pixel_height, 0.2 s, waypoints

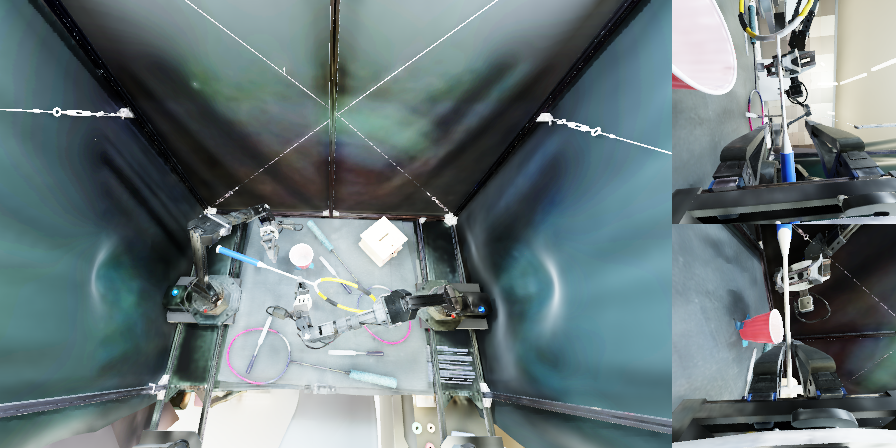R -119 1077 295, -26 21 94, 12 -96 25, 7. L -229 1067 378, 31 7 -95, -2 -100 -8, 51. Camera 1242, 2 89 45, 100 -2 0

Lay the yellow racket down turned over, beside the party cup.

R297281147469512512493 L271252172521511490501
